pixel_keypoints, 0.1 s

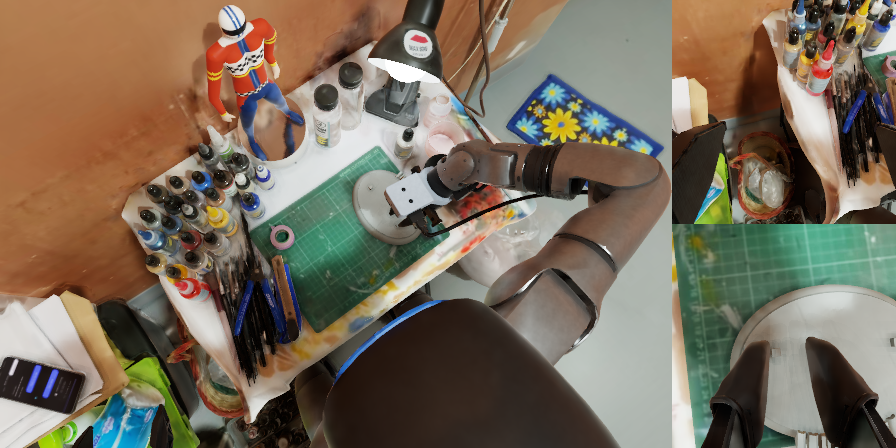R 106 -11 715, -50 48 72, -48 -85 23, 21. L -243 232 480, -21 -61 76, 96 -29 2, 82. Camera 739, 0 -25 -97

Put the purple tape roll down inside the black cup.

R600436483555505487546476486
